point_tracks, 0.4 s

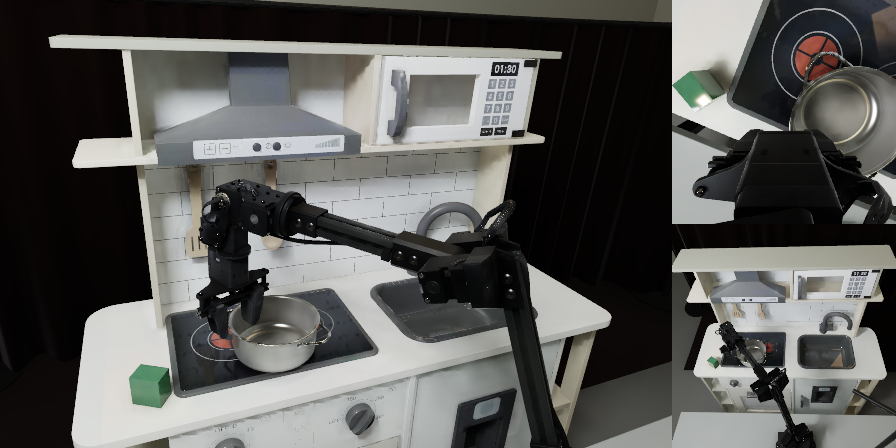R -124 118 592, -7 92 38, 68 -24 69, 35. Camera 419, 4 -93 -37
0: (233.9, 230.1, 0.546)
1: (216.1, 328.5, 0.573)
2: (253.1, 311.7, 0.611)

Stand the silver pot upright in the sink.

0: (238.7, 252.4, 0.562)
1: (221.6, 347.1, 0.589)
2: (256.9, 330.0, 0.626)
